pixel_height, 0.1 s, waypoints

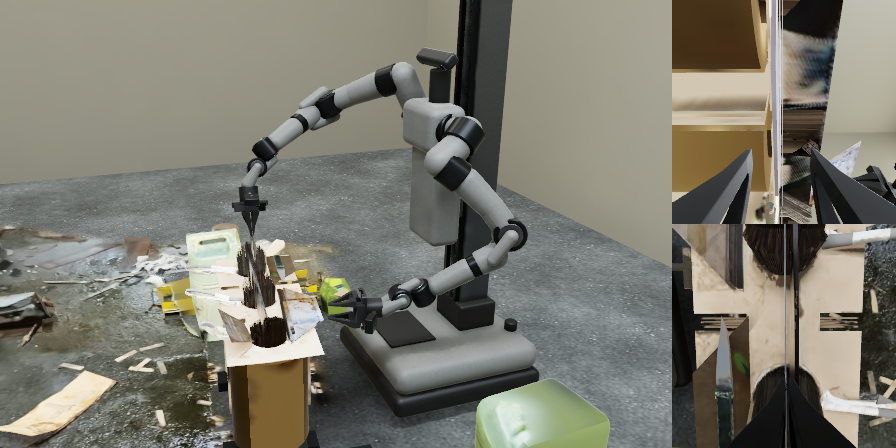R -247 702 1852, 8 93 -36, -98 1 -21, 2. L -10 846 1634, -99 0 -14, 0 -100 1, 38. Camera 854, 0 34 94, 100 0 0

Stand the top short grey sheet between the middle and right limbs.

R251233150500500500498 L331310008500500501501
